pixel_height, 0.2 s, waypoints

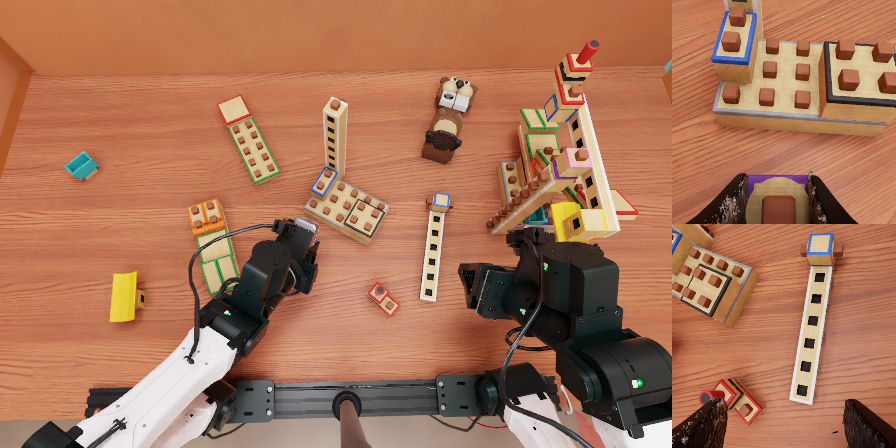R 223 587 133, -25 78 57, 95 30 -1, 52. L -53 699 214, 38 59 71, 89 -4 -45, 30. Camera 796, 0 94 34, 100 0 0

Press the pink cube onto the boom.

R460249242480516535499 L327209182524478468470
